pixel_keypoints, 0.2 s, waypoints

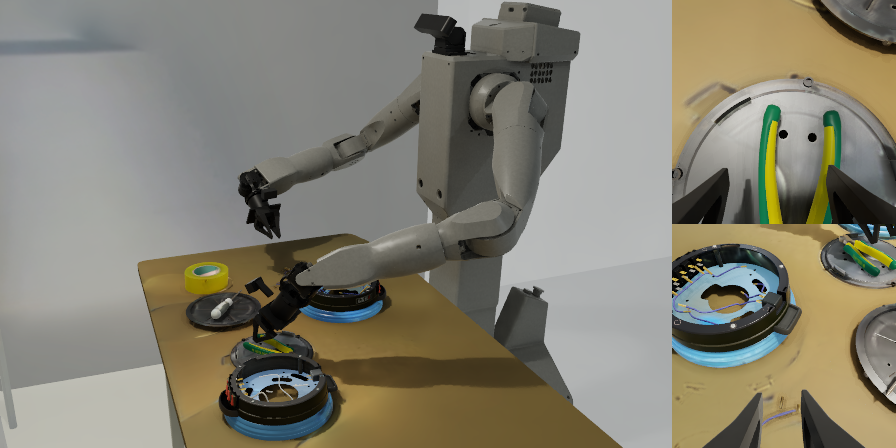R -184 32 2027, 44 74 -52, -86 18 -47, 23. L -177 266 1657, -51 66 55, 49 -30 82, 59. Camera 882, 0 -94 -34

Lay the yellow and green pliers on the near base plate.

R424473500446514500433518500 L462606480448640483428663478
